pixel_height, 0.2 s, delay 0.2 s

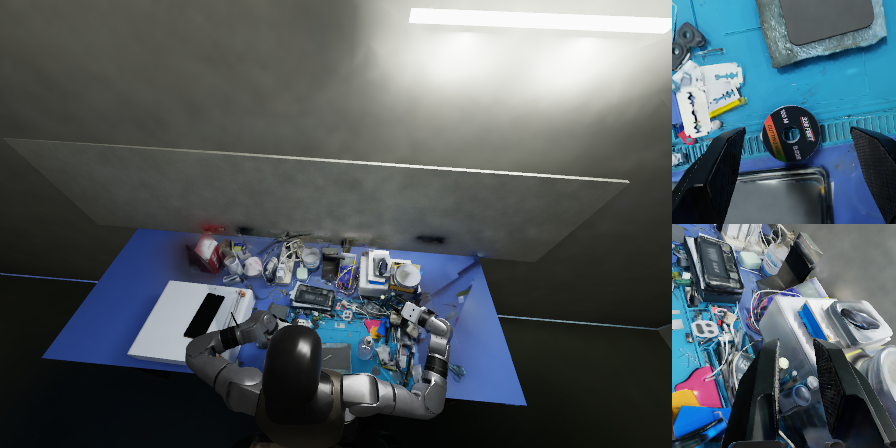R 208 833 348, -69 32 65, 48 -46 74, 20. L -153 971 255, 38 92 -12, -25 -2 -97, 67. Camera 1024, 1 77 64, 100 -2 0

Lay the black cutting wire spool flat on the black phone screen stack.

R393301191500500500501 L286341041503500506501
